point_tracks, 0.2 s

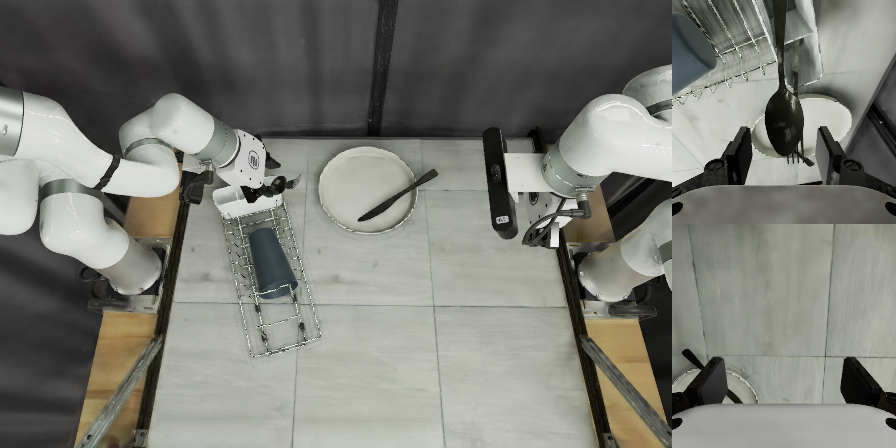R 340 -11 770, 4 37 93, -2 93 -37, 89. L -138 -97 930, 43 26 86, 3 -96 27, 55. Camera 984, 0 -41 -91
0: (554.7, 187.3, 0.659)
1: (521.7, 190.4, 0.790)
2: (530.7, 246.5, 0.750)
10: (237.0, 157.5, 0.827)
11: (273.2, 163.1, 0.941)
12: (270.9, 195.6, 0.920)

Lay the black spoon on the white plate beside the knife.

10: (237.6, 159.0, 0.831)
11: (273.1, 164.7, 0.945)
12: (270.6, 197.3, 0.924)
